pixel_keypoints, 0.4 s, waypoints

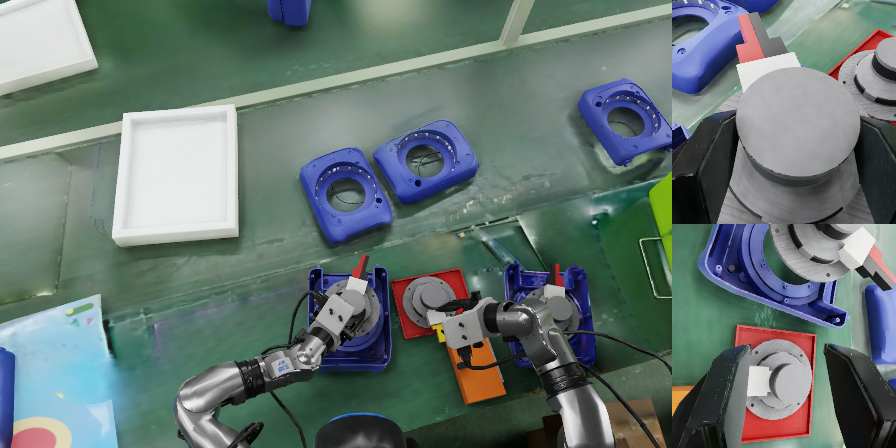R 192 172 952, -61 18 77, -25 -97 2, 35. L 28 158 1046, 51 -47 72, 80 56 -20, 52. Camera 1167, 0 -42 -91

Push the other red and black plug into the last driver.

R664639500611668500603619500 L494680511521622523507614514
